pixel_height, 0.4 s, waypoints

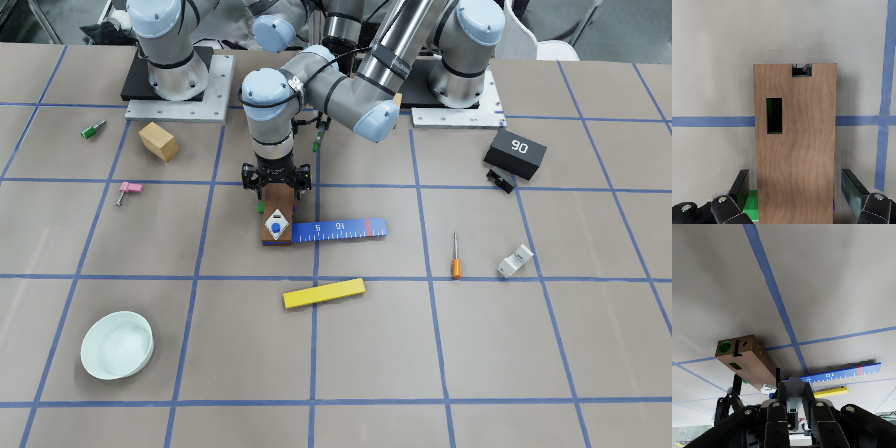R 4 690 667, -17 69 -70, 97 0 -24, 18. L -92 782 528, 0 100 0, 100 0 2, 82. Camera 803, 4 86 51, 100 -5 0

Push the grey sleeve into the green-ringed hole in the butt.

R324124113500500500482 L280197021500500500459
